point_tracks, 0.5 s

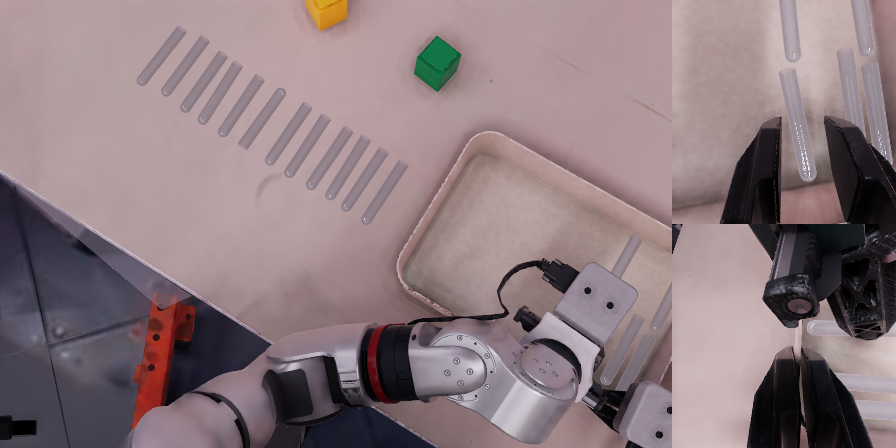R 233 158 868, -64 -24 73, 45 -88 10, 4. L 223 102 889, 45 -16 88, 78 54 -31, 24. Camera 922, 0 -26 -97
0: (722.3, 457.0, 0.780)
1: (591.9, 413.0, 0.867)
2: (603.2, 388.9, 0.869)
10: (545.3, 374.7, 0.784)
11: (601.2, 350.1, 0.882)
12: (559.4, 322.3, 0.896)

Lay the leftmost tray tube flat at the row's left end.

0: (722.3, 457.0, 0.780)
1: (592.9, 410.9, 0.867)
2: (602.5, 390.6, 0.869)
10: (540.6, 380.2, 0.807)
11: (595.2, 355.5, 0.905)
12: (553.9, 328.2, 0.919)
